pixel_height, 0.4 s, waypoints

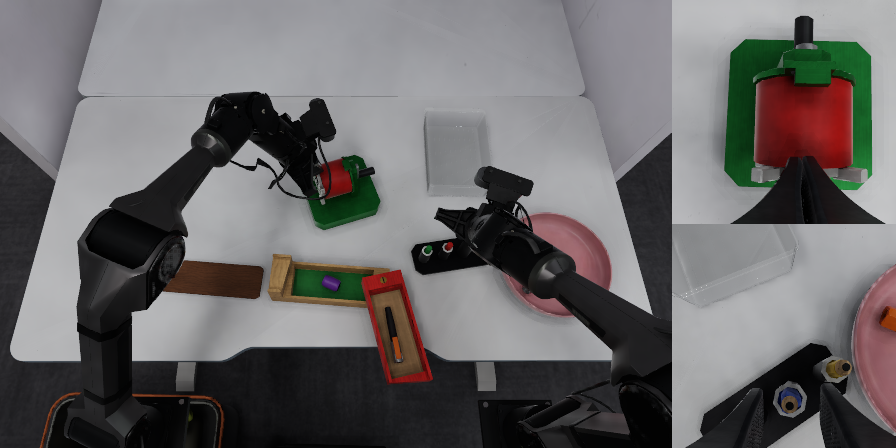R 250 741 324, 19 87 45, 92 0 -39, 30. L -38 748 447, 41 90 12, 31 -2 -95, 0. Camera 876, 0 91 41, 100 0 0

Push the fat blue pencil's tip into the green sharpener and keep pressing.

R481227135500500500501 L311164119501500501501
